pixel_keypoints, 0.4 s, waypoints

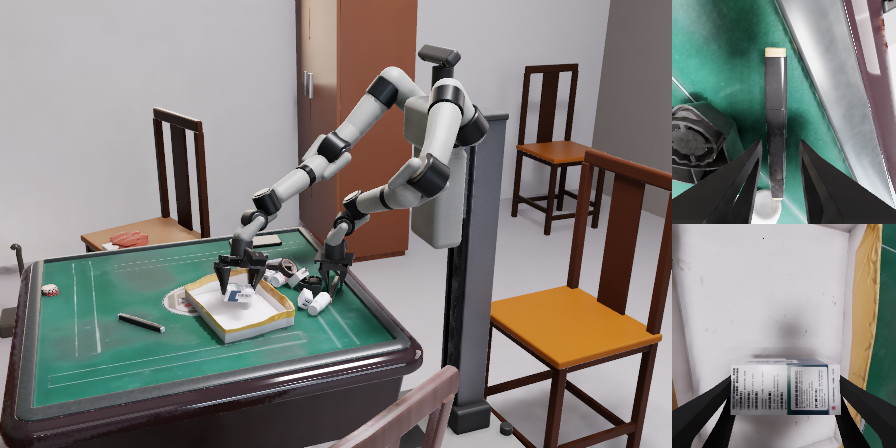R -255 175 1809, -9 100 -4, -83 -9 -55, 74. L -3 172 1922, 0 94 34, 99 5 -14, 33. Camera 840, 0 -94 -34

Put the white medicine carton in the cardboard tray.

R407539503422608505384606501 L498534502504594502491593501
